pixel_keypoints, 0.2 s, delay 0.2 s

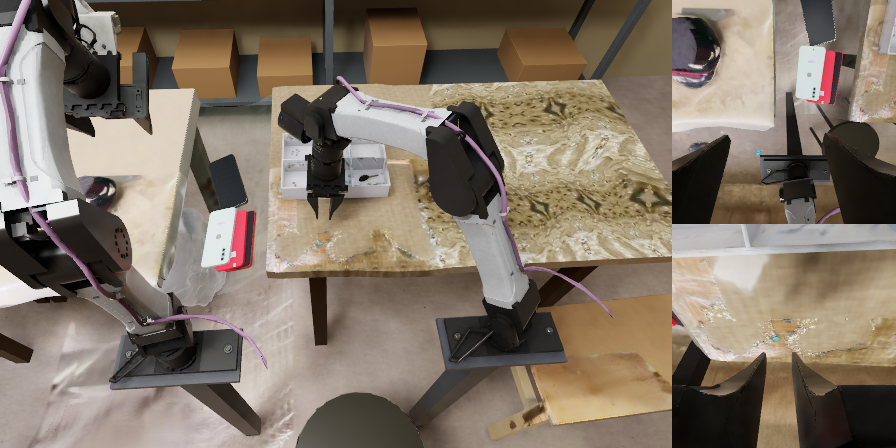R -26 -27 873, -7 54 84, 100 4 6, 23. L -346 -157 666, -6 9 99, 100 -5 6, 87. Camera 777, 1 -55 -83

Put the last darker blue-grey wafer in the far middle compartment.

R491443534480495530503496527 L243309500320351500249355499
